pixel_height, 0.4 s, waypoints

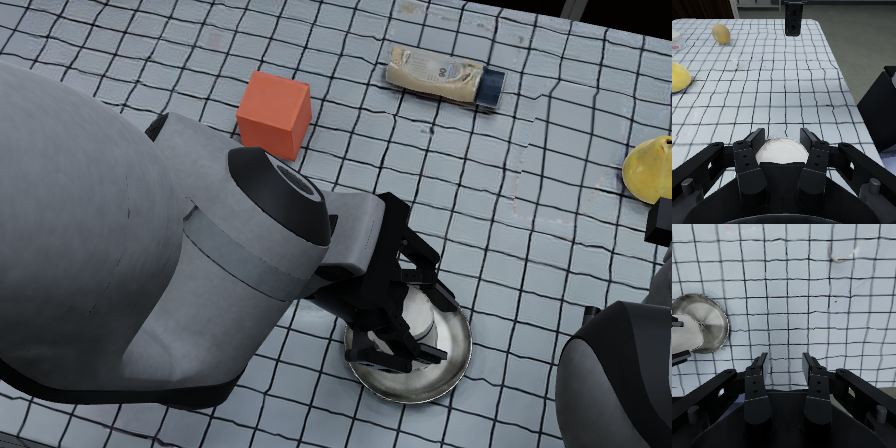R 253 672 175, 0 100 0, 96 0 -29, 40. L 95 735 235, 73 65 -21, -28 1 -96, 44. Camera 844, 0 91 42, 100 0 0

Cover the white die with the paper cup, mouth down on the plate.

R636373172500500501499 L446325095500498504499
